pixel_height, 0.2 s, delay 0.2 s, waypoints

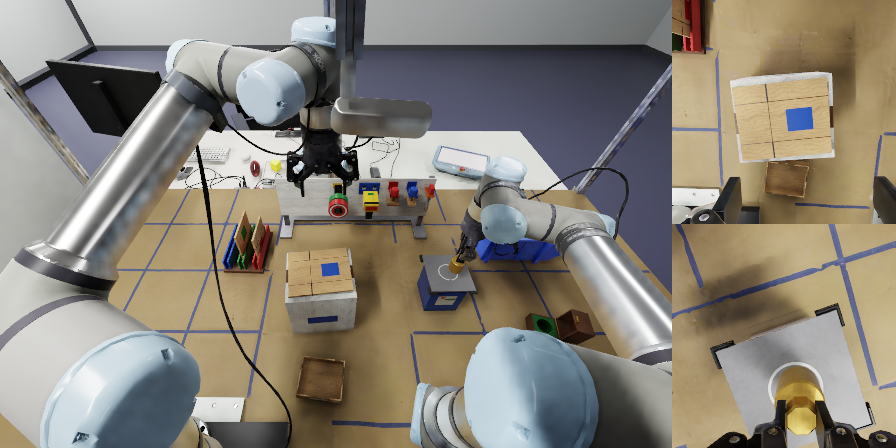R 364 684 508, 0 100 0, -30 0 -95, 23. L -28 430 493, 0 100 0, 100 0 4, 87. Camera 926, 0 73 68, 100 0 0

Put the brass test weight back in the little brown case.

R511270228500500500477 L324194496500500499501
